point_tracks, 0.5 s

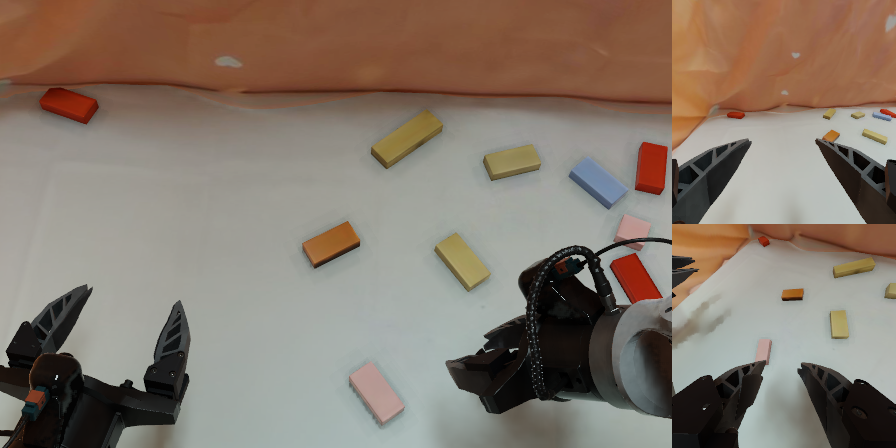R 125 118 726, -53 10 84, 74 -41 53, 45. L -181 72 715, 20 -70 68, 98 17 -11, 79. Camera 793, 0 -46 -89
0: (584.8, 362.0, 0.626)
1: (453.3, 375.6, 0.709)
2: (501.1, 339.4, 0.743)
10: (70.7, 427.4, 0.634)
11: (182.8, 317.4, 0.710)
12: (75.0, 297.1, 0.721)

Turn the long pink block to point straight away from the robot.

0: (421.5, 386.1, 0.644)
1: (357.7, 409.2, 0.751)
2: (413.3, 370.5, 0.768)
